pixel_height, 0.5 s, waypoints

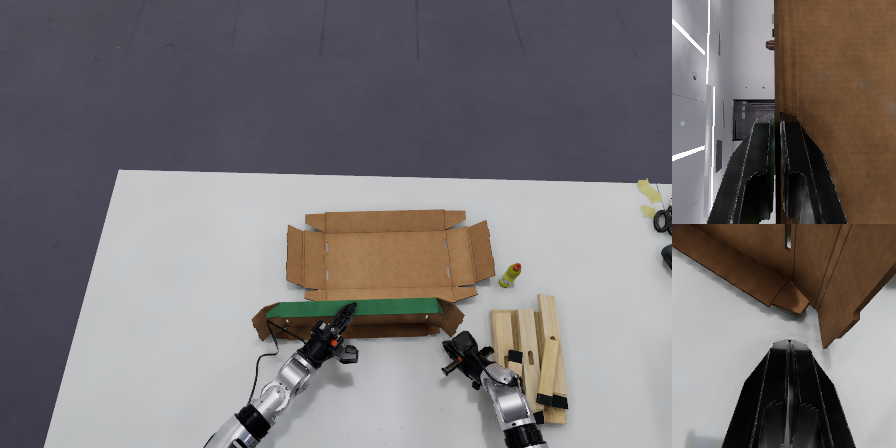R 223 1117 260, -45 66 61, 83 5 56, 0. L 16 982 304, 64 2 77, 1 100 -4, 3. Camera 1137, -2 89 45, 100 2 0

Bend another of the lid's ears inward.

R439337011500498499500 L352309147496500501497
